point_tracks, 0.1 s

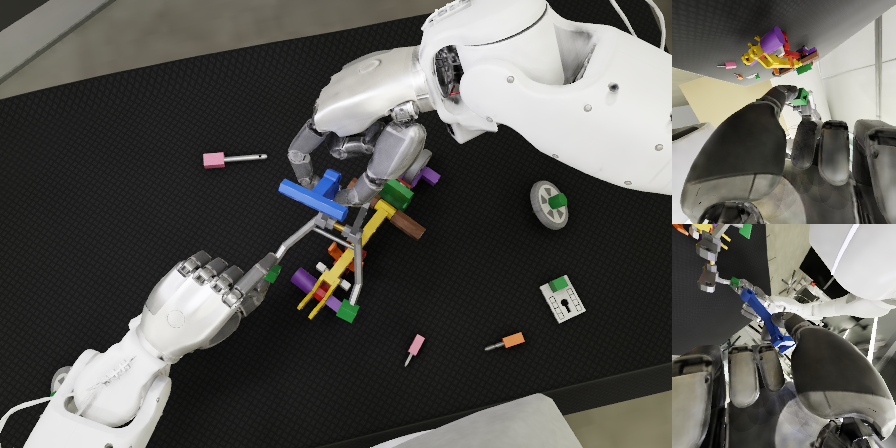R -6 -27 648, -26 77 58, 82 50 -29, 9, tips -38 -89 191, -37 -105 193, -20 -77 100, 0 -78 94, 18 -84 82. L -86 60 812, 61 -41 68, 20 -75 -63, 14, tips -41 85 191, -40 107 191, -22 77 101, -3 78 96, 16 84 85. Camera 940, 0 -26 -97
0: (364.0, 90.0, 0.579)
1: (318.4, 190.1, 0.652)
2: (341.6, 203.9, 0.644)
3: (-0.038, -0.089, 0.191)
4: (-0.037, -0.105, 0.193)
5: (-0.020, -0.077, 0.100)
6: (0.000, -0.078, 0.094)
7: (0.018, -0.084, 0.082)
10: (195.6, 320.3, 0.730)
11: (269.5, 262.0, 0.802)
12: (265.9, 280.8, 0.823)
13: (-0.041, 0.085, 0.191)
14: (-0.040, 0.107, 0.191)
15: (-0.022, 0.077, 0.101)
16: (-0.003, 0.078, 0.096)
17: (0.016, 0.084, 0.085)

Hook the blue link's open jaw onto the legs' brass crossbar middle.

0: (362.6, 96.2, 0.592)
1: (321.7, 195.5, 0.665)
2: (337.6, 204.9, 0.659)
10: (195.7, 320.3, 0.730)
11: (268.8, 265.9, 0.806)
12: (266.6, 277.1, 0.819)
